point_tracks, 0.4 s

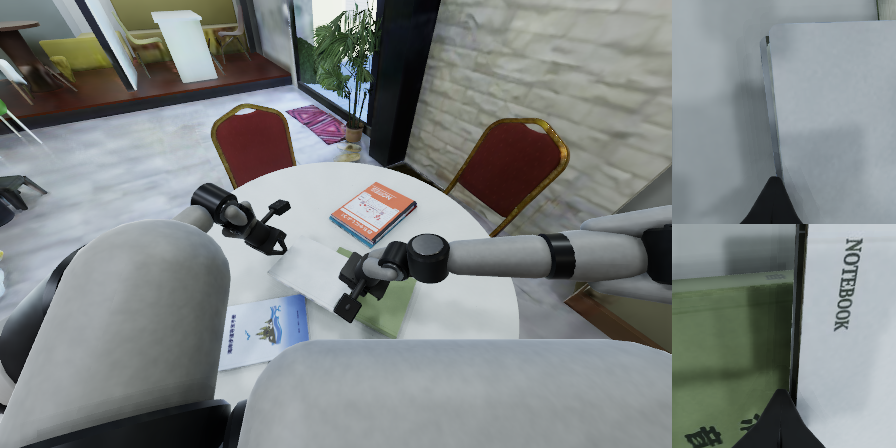R 48 160 583, -21 58 79, -83 -53 16, 0. L -144 75 656, 47 49 73, 76 21 -62, 0. Base. Camera 590, 0 -69 -72
0: (371.6, 268.0, 0.488)
1: (359.0, 291.4, 0.581)
2: (352.1, 286.7, 0.584)
10: (252.6, 230.6, 0.568)
11: (286.3, 252.0, 0.650)
12: (281.8, 250.0, 0.662)
base: (0.000, 0.000, 0.000)

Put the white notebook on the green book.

0: (400.6, 273.8, 0.482)
1: (382.9, 296.6, 0.574)
2: (375.8, 291.9, 0.577)
10: (275.8, 235.5, 0.562)
11: (307.0, 256.4, 0.644)
12: (302.1, 254.3, 0.656)
base: (0.000, 0.000, -0.001)
